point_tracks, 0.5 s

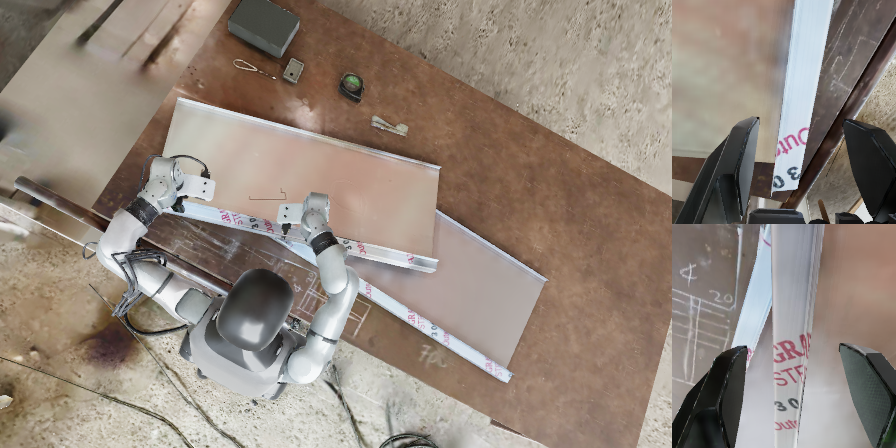R -60 18 1253, -11 35 93, 16 -92 36, 51. L -377 -58 1197, -8 33 94, -8 94 -34, 50. Camera 1363, 17 -22 -96
0: (316.3, 213.8, 1.141)
1: (310.3, 243.7, 1.240)
2: (315.1, 218.3, 1.265)
10: (170.8, 180.1, 1.084)
11: (179.9, 213.8, 1.185)
12: (185.1, 187.6, 1.208)

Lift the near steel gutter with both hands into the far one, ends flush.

0: (316.3, 213.7, 1.141)
1: (310.3, 243.4, 1.240)
2: (315.1, 218.4, 1.265)
10: (174.1, 181.1, 1.090)
11: (183.6, 215.1, 1.190)
12: (189.1, 189.3, 1.215)
